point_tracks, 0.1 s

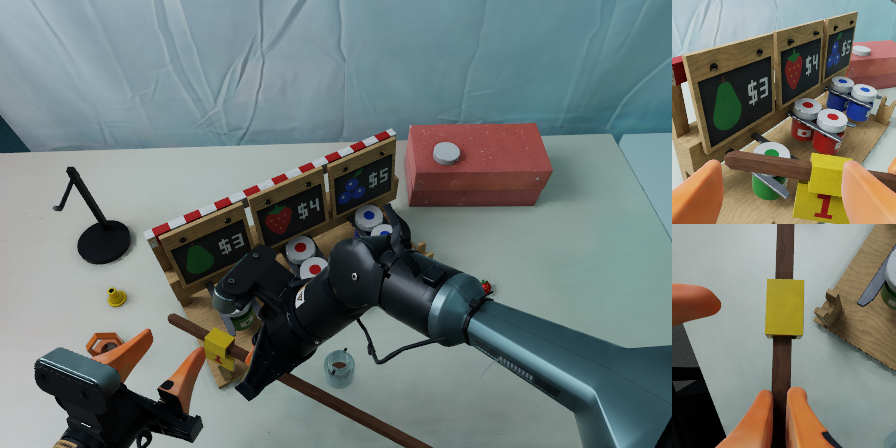R -90 157 585, -55 54 64, 43 -48 77, 10. L -188 142 567, 37 -58 73, 93 25 -27, 64. Camera 746, 0 -60 -80
0: (311.6, 315.1, 0.508)
1: (251.5, 367.1, 0.574)
2: (265.3, 349.6, 0.596)
10: (93.9, 444.7, 0.480)
11: (202.1, 361.6, 0.556)
12: (139.6, 338.0, 0.579)

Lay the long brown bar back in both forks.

0: (316.9, 307.8, 0.525)
1: (262.1, 360.5, 0.592)
2: (269.1, 347.9, 0.608)
10: (91.6, 430.0, 0.479)
11: (197.9, 343.7, 0.552)
12: (134.2, 322.5, 0.575)
